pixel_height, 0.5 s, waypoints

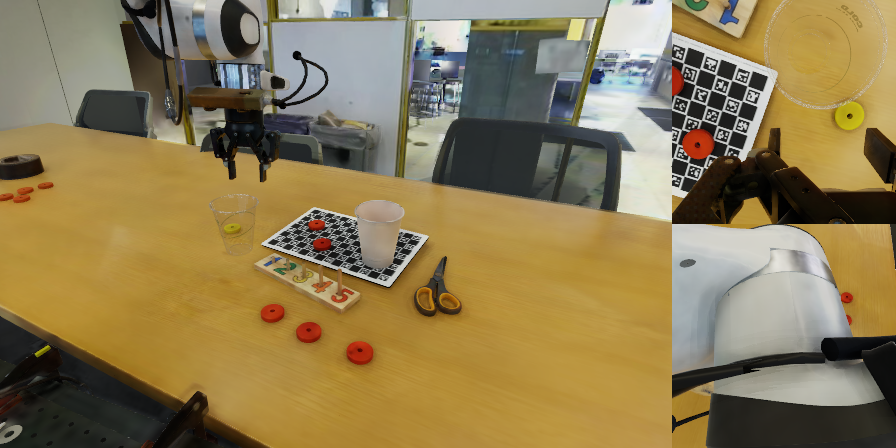R -184 269 771, -2 100 -9, -98 -1 20, 64. Camera 407, 0 44 90, 100 0 0

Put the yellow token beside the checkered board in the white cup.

R231218030494491501499
